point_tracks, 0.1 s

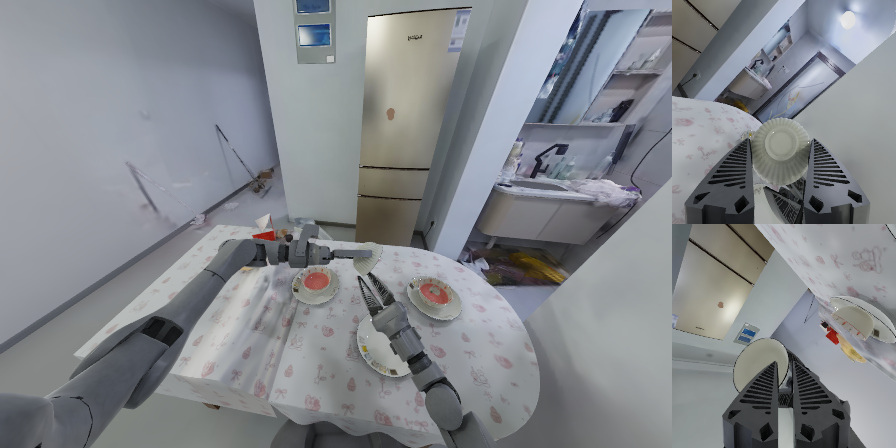R 95 174 628, -44 -68 58, -76 63 16, 24. L 89 103 636, 99 5 16, 16 -23 -96, 102. Base. Camera 696, 0 -83 -55
0: (386.9, 311.6, 0.558)
1: (370.3, 272.9, 0.624)
2: (359.7, 280.9, 0.631)
10: (326.7, 254.1, 0.617)
11: (368.6, 253.6, 0.577)
12: (357.6, 256.3, 0.694)
base: (0.000, 0.000, 0.000)

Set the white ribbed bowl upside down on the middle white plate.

0: (392.4, 322.3, 0.541)
1: (374.8, 281.4, 0.608)
2: (363.4, 289.8, 0.615)
10: (326.7, 254.0, 0.617)
11: (366.5, 254.1, 0.597)
12: (359.2, 255.9, 0.675)
